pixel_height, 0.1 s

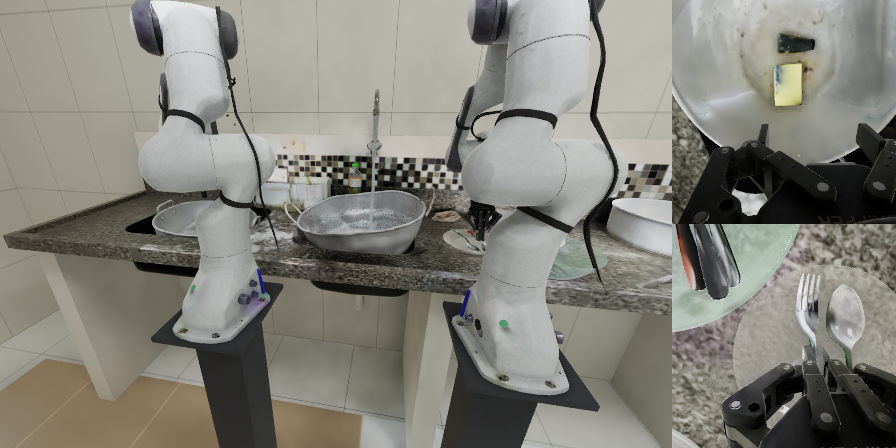R 497 405 895, 1 98 -21, -100 1 -2, 9. L -510 324 1146, 2 100 4, 37 -5 93, 88. Camera 628, 0 37 93, 100 0 0

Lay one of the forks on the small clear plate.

R479237222502500501491 L213194304
